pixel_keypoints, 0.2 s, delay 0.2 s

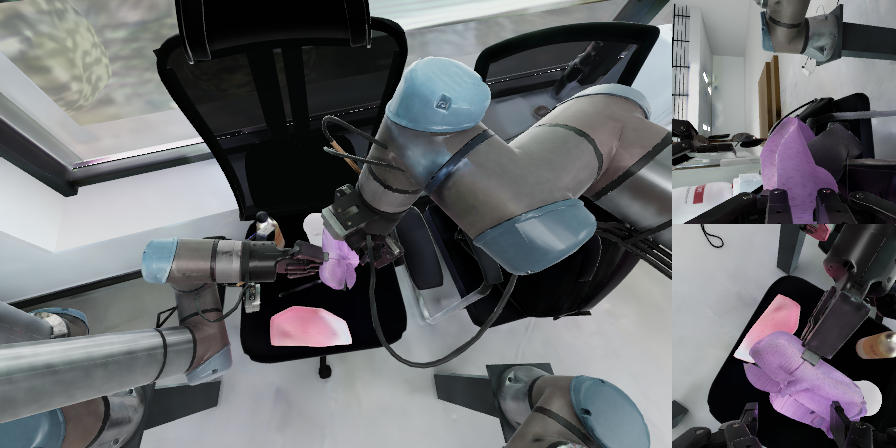R 35 37 490, -18 48 86, -58 -76 30, 61. L -5 74 536, 96 4 28, -26 48 84, 17. Camera 950, 0 -47 -88

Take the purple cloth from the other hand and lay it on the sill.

R616439300590538342559482348 L437555500496558487499552514
